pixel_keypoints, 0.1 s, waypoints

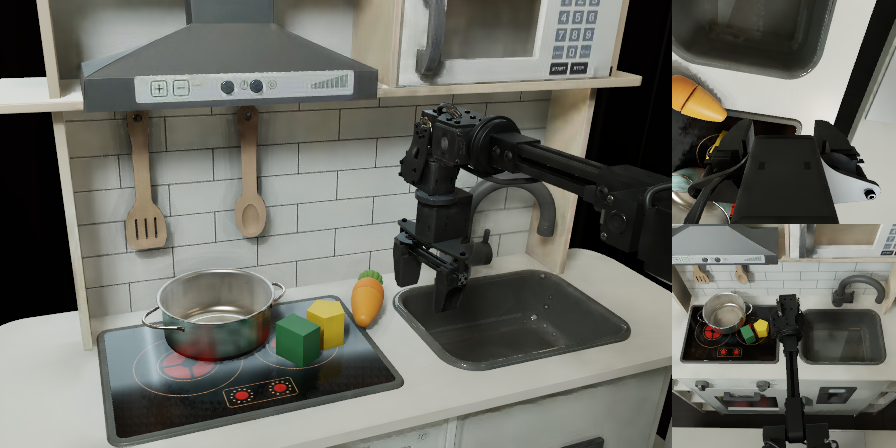R 88 61 663, -4 93 37, 51 34 -79, 50. Camera 455, 3 -92 -38

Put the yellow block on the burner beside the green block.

done
